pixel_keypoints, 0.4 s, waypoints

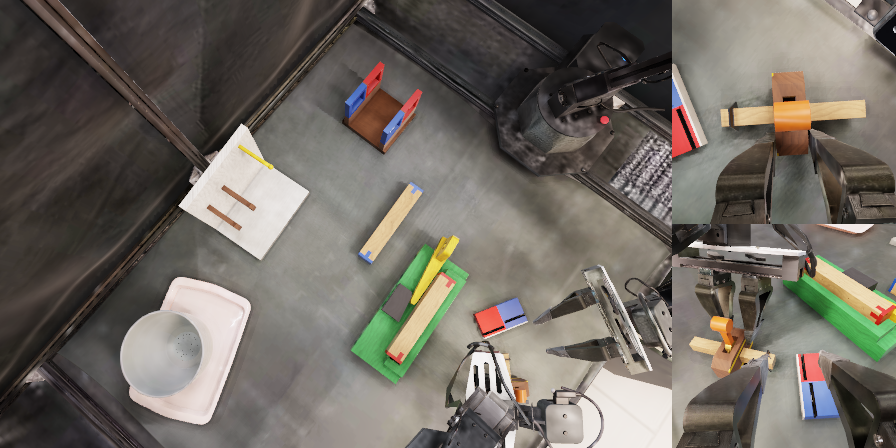R 318 167 647, -85 39 34, -35 -92 17, 37. L 258 269 699, 45 13 88, 1 99 -16, 24. Camera 766, 0 -18 -98

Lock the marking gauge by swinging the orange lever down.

R796627501717690500703641499 L652776465663756474662736468
